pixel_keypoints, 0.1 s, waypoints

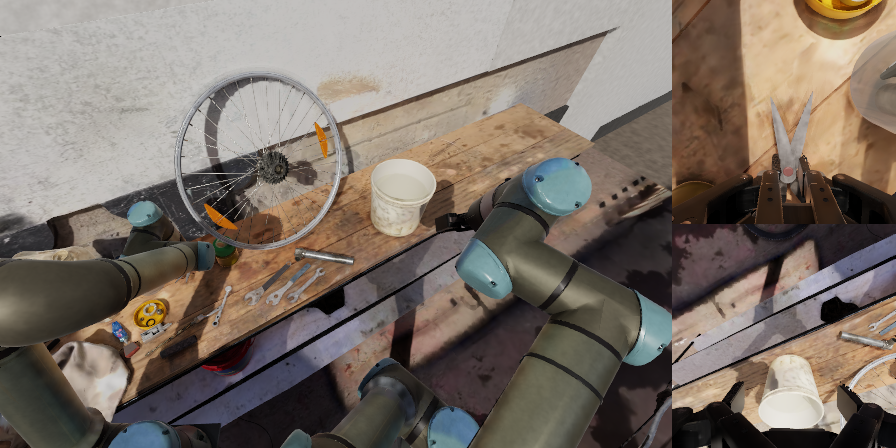R 277 9 722, -2 18 98, -100 4 -3, 87. L -494 137 1115, 1 53 85, -98 -16 12, 20. Camera 980, 1 -63 -77

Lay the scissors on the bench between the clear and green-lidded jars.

R651489500650504500600507500 L342538507354561505359563507
